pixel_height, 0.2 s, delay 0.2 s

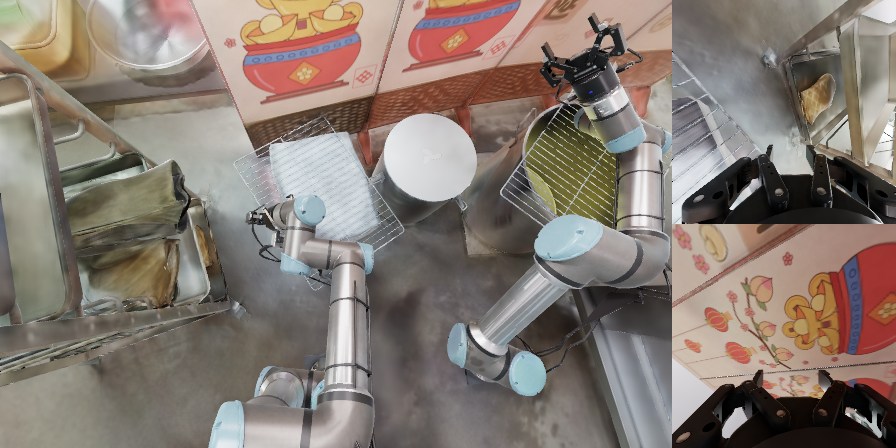R 542 525 565, -67 -33 67, -39 92 7, 88. L -191 946 213, -57 82 8, -82 -57 2, 56. Camera 1302, 6 97 22, 100 -6 0

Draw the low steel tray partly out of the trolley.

R565030777500500500499 L229248377493461510501
